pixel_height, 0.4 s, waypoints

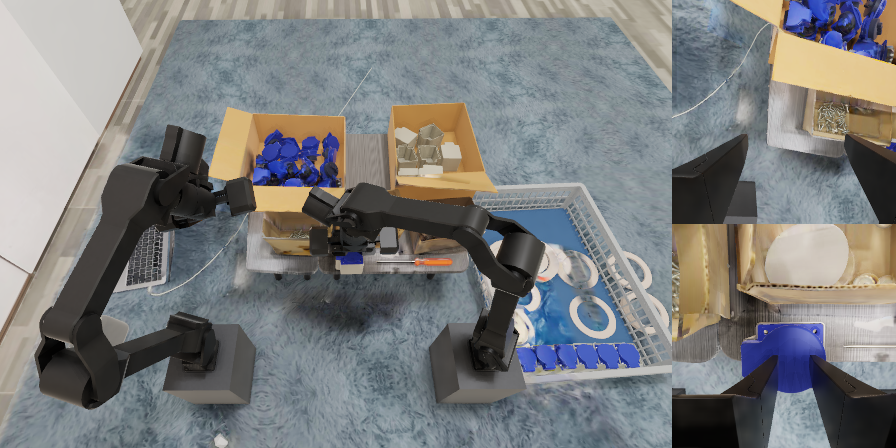R 35 737 414, 1 97 26, 100 -1 2, 21. L -232 594 423, 13 87 47, 97 -21 12, 69. Camera 822, 0 84 55, 100 0 0

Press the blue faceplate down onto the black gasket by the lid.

R352251078500500499499 L221211228500500500499
